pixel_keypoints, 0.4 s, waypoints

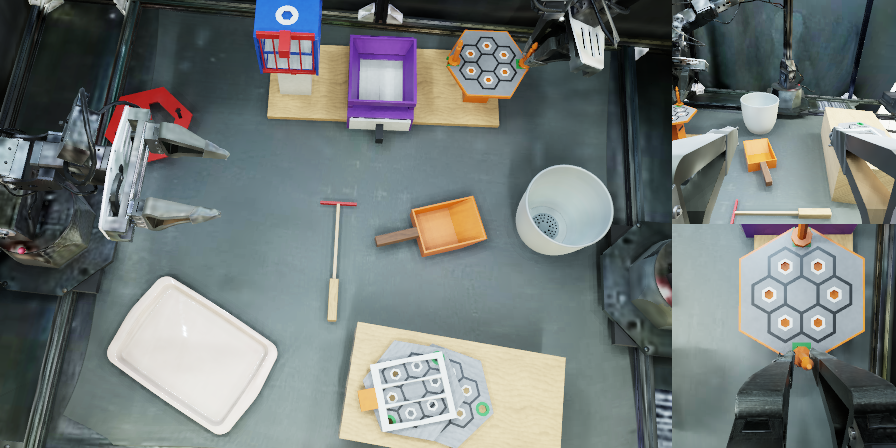R 294 -254 912, -52 26 82, 0 -95 30, 8. L -138 -48 687, 100 9 2, -8 93 -36, 65. Camera 916, 1 -30 -96

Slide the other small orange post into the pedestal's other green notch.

R758183498690257499689240497 L274423500
